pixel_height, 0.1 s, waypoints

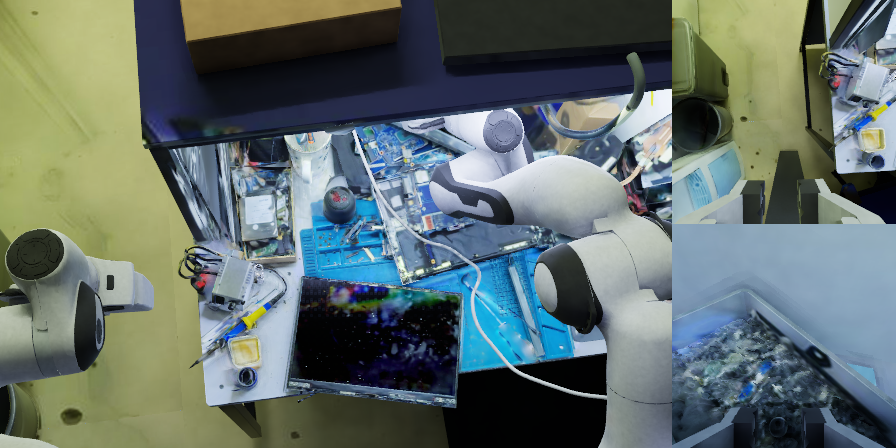R 207 1454 764, -23 77 60, 94 3 33, 25. L -371 1245 300, -3 100 0, 100 3 7, 19. Camera 1548, 0 94 33, 100 0 0

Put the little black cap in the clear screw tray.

R443100095499502500499 L093309303500500500502
